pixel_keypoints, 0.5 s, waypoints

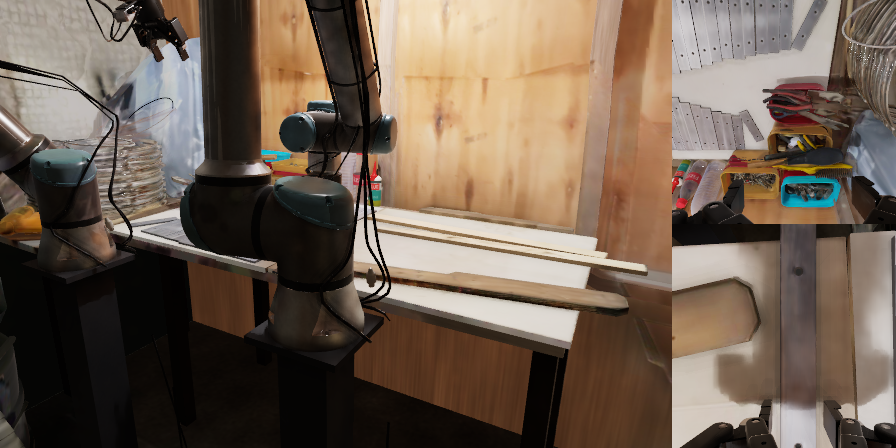R -24 45 1119, 0 96 28, -83 -16 54, 46. L -430 -432 1259, 25 71 66, -88 -13 47, 88. Camera 385, 0 -96 -29

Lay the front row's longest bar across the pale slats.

R489459502494534512486532492
